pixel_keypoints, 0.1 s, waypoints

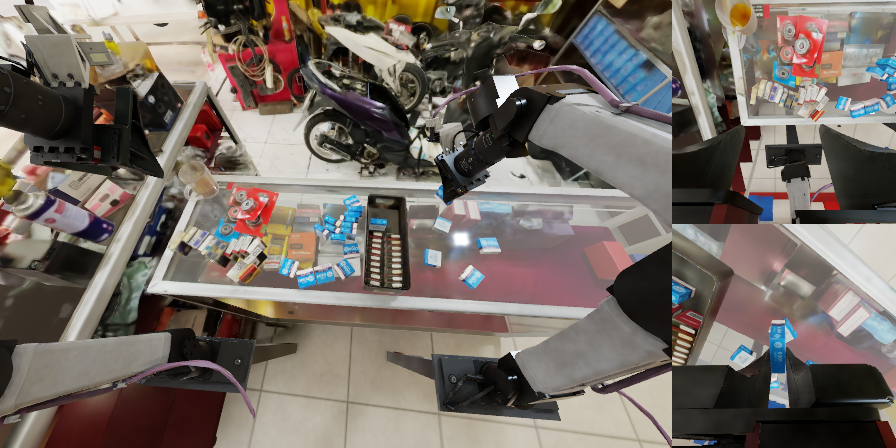R 276 -69 528, -13 24 96, 88 -42 22, 15. L -328 -90 342, 7 1 100, 100 5 -7, 87. Camera 550, -2 -48 -88

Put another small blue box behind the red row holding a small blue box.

R637410456592451462597444460 L177369500327417500264414500
